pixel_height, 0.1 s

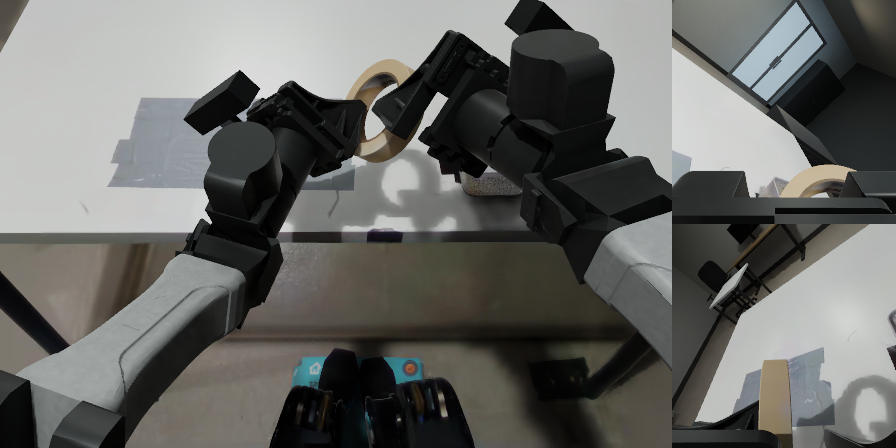R 67 416 427, -40 31 87, 75 65 12, 71. L 11 453 479, 37 -7 93, 64 -70 -31, 22. Camera 611, -1 81 58, 100 1 0

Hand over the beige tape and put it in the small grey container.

R406122196501500500497 L351114158500500500478
